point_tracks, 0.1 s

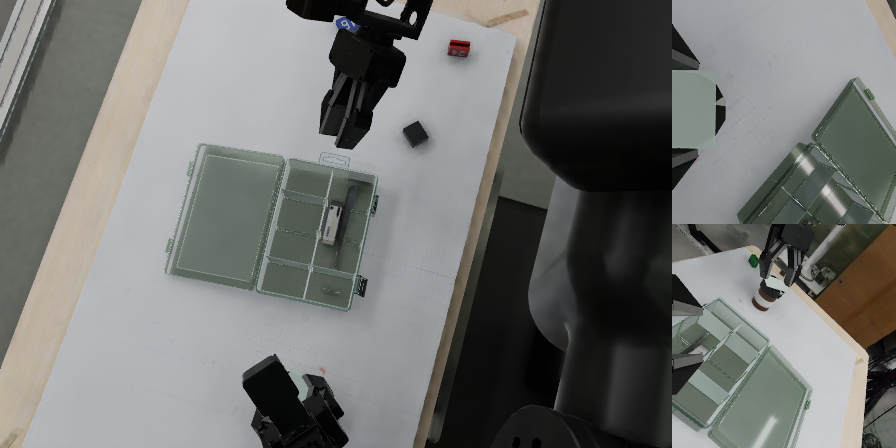R 5 -117 993, -34 86 37, -52 -50 69, 31. L -61 223 996, -27 -21 94, 84 -53 12, 60. Camera 1103, 0 -23 -97
0: (373.6, 40.7, 0.949)
1: (350.3, 139.7, 0.976)
2: (329.3, 122.9, 1.010)
10: (310.7, 444.2, 0.884)
11: (314.6, 382.1, 1.001)
12: (261.1, 417.7, 0.991)

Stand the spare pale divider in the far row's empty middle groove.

0: (373.6, 40.7, 0.949)
1: (350.1, 139.5, 0.976)
2: (329.5, 123.0, 1.010)
10: (309.6, 443.4, 0.882)
11: (312.8, 381.4, 1.000)
12: (260.4, 416.2, 0.990)
